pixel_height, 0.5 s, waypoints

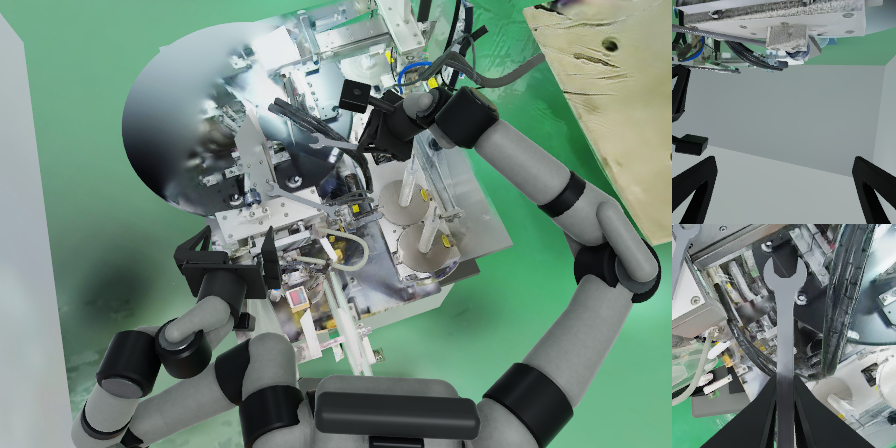R 37 781 475, -57 82 8, 19 4 98, 10. L -148 709 285, 7 37 93, -100 7 5, 89. Camera 1284, -1 92 39, 100 1 0

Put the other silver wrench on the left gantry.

R282139515500481500490
